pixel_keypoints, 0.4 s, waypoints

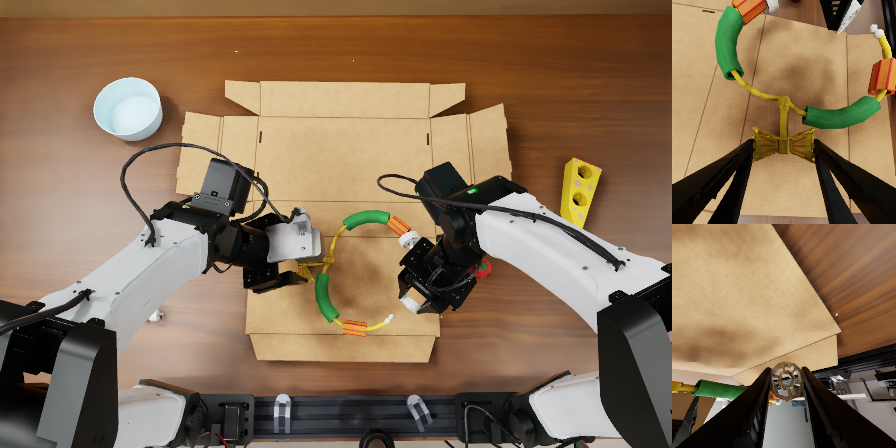R 120 119 724, -31 60 74, 74 64 -21, 32. L -61 60 740, 59 24 77, 10 93 -37, 61. Camera 788, 0 -30 -95

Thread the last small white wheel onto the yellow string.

R614561506566610502588639503 L406533500464588503461526498
